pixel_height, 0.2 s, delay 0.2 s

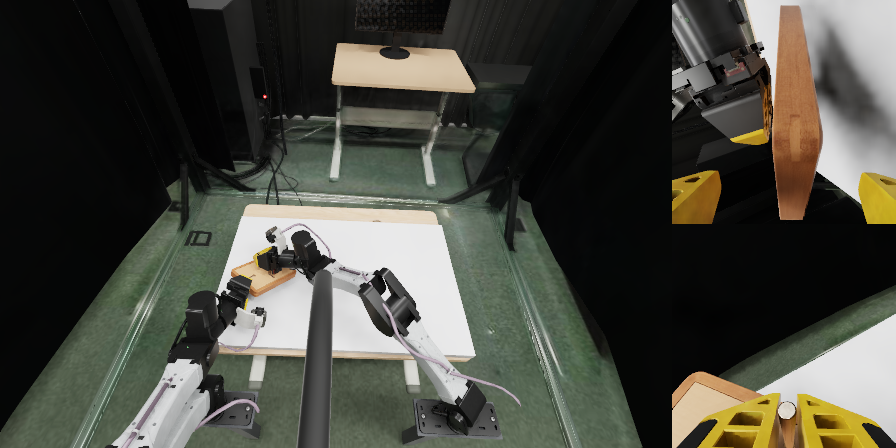R -226 793 525, -97 18 17, 24 48 84, 7. L -234 776 396, 29 43 86, -26 90 -36, 70. Camera 914, 2 76 64, 100 -3 0

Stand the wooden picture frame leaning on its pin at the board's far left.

R258257119500499500493 L250288127499499500501
